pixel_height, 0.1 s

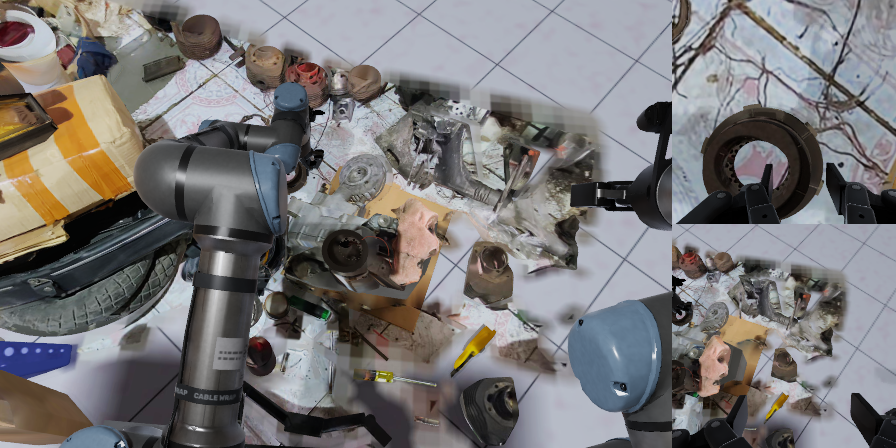R 366 614 332, 6 90 44, 100 -3 -7, 87. L -91 1251 762, 0 100 0, 100 0 -8, 49. Camera 1280, 1 90 43, 100 -1 0

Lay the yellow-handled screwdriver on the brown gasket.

R616200666500500500501 L298169039500500500499
